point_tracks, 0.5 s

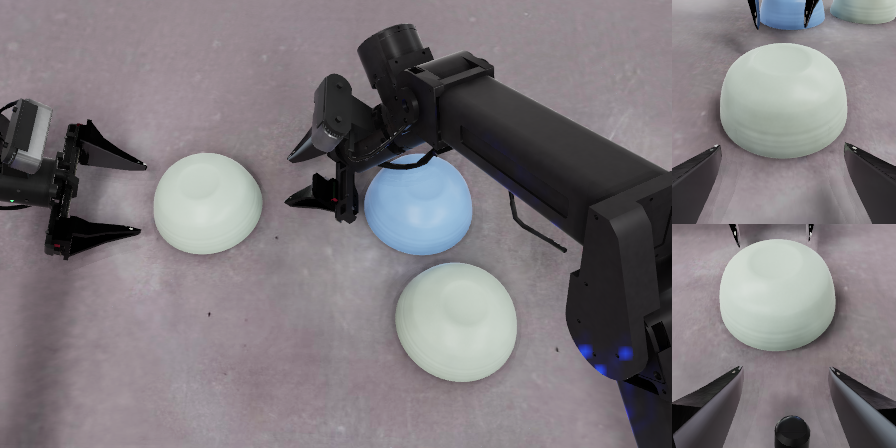R -48 -54 667, -77 33 55, 1 -85 53, 61. L -245 -32 676, 90 15 41, 7 88 -48, 89. Camera 604, 0 -49 -87
0: (377.0, 137.3, 0.601)
1: (294.0, 207.3, 0.645)
2: (297.5, 152.4, 0.688)
10: (21.1, 179.5, 0.626)
11: (128.5, 237.7, 0.650)
12: (137.6, 161.1, 0.702)

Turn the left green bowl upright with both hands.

0: (363.6, 144.3, 0.615)
1: (285.2, 216.4, 0.655)
2: (283.0, 161.9, 0.696)
10: (21.5, 182.0, 0.626)
11: (129.1, 239.3, 0.647)
12: (138.2, 163.3, 0.701)
